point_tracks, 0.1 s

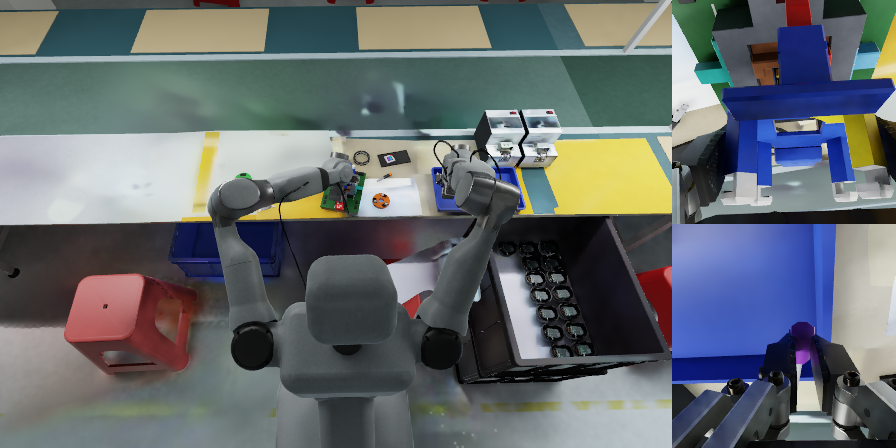R 417 -156 1424, 10 6 99, -99 -9 10, 13. L 32 -180 1419, 11 -9 99, -98 -20 9, 76. Camera 1257, 0 -47 -88
0: (449.4, 178.4, 1.305)
1: (447.3, 184.5, 1.422)
2: (438.5, 183.8, 1.425)
10: (341.2, 176.7, 1.300)
11: (332.2, 175.4, 1.424)
12: (356.3, 180.0, 1.415)

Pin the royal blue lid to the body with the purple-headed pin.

0: (441.6, 176.1, 1.305)
1: (437.3, 181.5, 1.424)
2: (432.1, 181.7, 1.425)
10: (341.4, 177.1, 1.301)
11: (334.5, 176.4, 1.424)
12: (354.7, 180.1, 1.416)
